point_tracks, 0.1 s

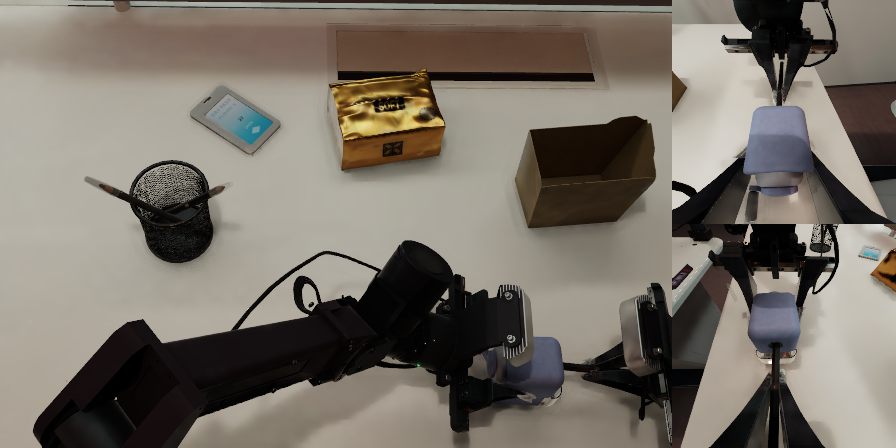R 283 161 862, -84 22 49, 7 -86 51, 6. L 192 156 861, 85 31 42, -6 85 -52, 57. Camera 866, 3 -50 -87
0: (712.7, 355.4, 0.803)
1: (595.8, 382.5, 0.856)
2: (593.5, 359.7, 0.869)
10: (423.1, 339.5, 0.811)
11: (514.0, 401.3, 0.841)
12: (510.2, 334.2, 0.881)

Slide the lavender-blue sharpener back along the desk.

0: (712.8, 355.4, 0.803)
1: (595.6, 379.8, 0.857)
2: (593.8, 362.4, 0.868)
10: (406.5, 336.2, 0.808)
11: (498.1, 392.4, 0.841)
12: (495.4, 335.6, 0.874)
